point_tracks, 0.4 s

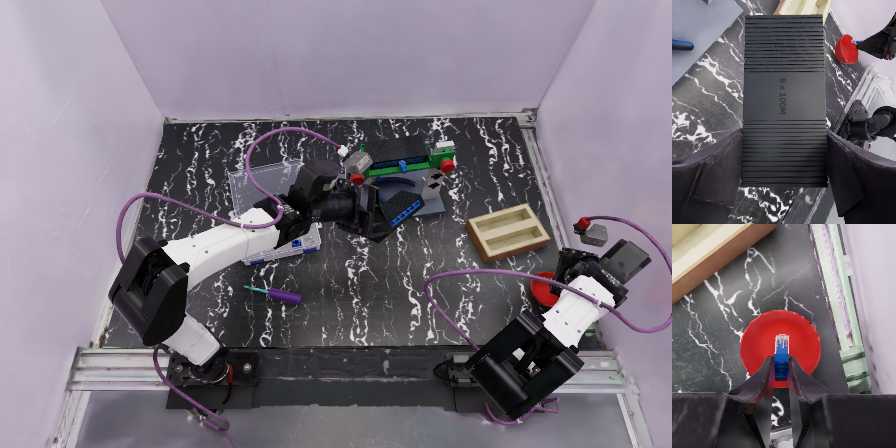R 494 130 912, 21 -11 97, 96 22 -18, 12. L 89 -4 870, 84 -5 54, 53 23 -81, 65. Camera 939, -2 -51 -86
0: (577.9, 297.8, 0.795)
1: (550.7, 280.8, 0.914)
2: (565.8, 284.3, 0.909)
10: (330.0, 225.0, 0.806)
11: (391.0, 226.8, 0.836)
12: (366.2, 217.7, 0.905)

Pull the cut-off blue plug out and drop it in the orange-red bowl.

0: (577.2, 300.1, 0.800)
1: (552.5, 283.9, 0.919)
2: (561.9, 286.2, 0.915)
10: (330.1, 225.1, 0.806)
11: (388.6, 226.0, 0.842)
12: (368.3, 218.6, 0.899)
